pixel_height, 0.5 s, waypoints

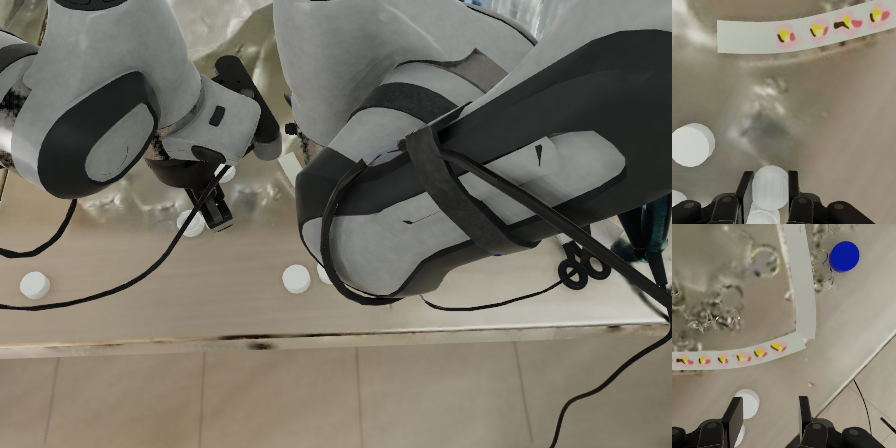R -28 613 307, 0 100 0, 65 0 -76, 45. L -212 682 387, 0 100 0, 46 0 -89, 29. Camera 700, -9 88 47, 99 10 0

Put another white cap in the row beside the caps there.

R369240087500500500501 L153212071499500500471
